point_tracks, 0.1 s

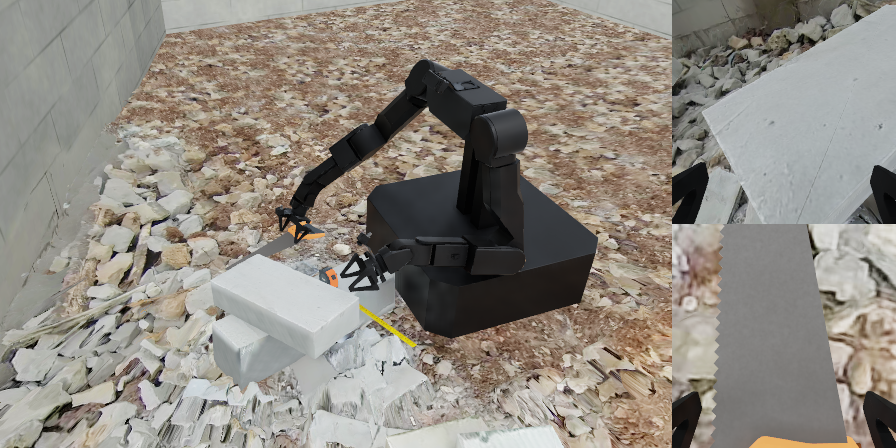R -181 41 2319, -39 89 25, -60 -45 66, 99. L 35 158 1656, -88 47 -7, -22 -27 94, 99. Camera 1375, 0 -83 -56
0: (300.7, 206.9, 2.289)
1: (297.8, 241.8, 2.279)
2: (280.8, 227.7, 2.358)
10: (386.3, 260.2, 1.664)
11: (343.6, 273.5, 1.712)
12: (353.8, 288.9, 1.600)

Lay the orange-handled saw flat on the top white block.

0: (300.0, 206.8, 2.288)
1: (297.3, 241.7, 2.277)
2: (280.1, 227.6, 2.357)
10: (386.3, 260.2, 1.664)
11: (343.6, 273.4, 1.712)
12: (353.7, 288.9, 1.600)
